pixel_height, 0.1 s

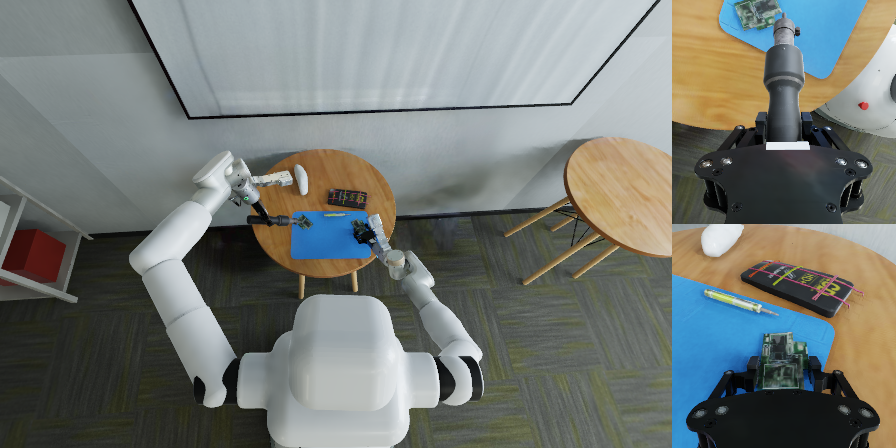R 128 1204 573, -37 52 76, 90 0 44, 44. L -214 1051 538, 23 97 -6, 44 -16 -89, 30. Camera 1220, 2 90 44, 100 -2 0

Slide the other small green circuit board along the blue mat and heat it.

R362229018499500500485 L268219169500500500487
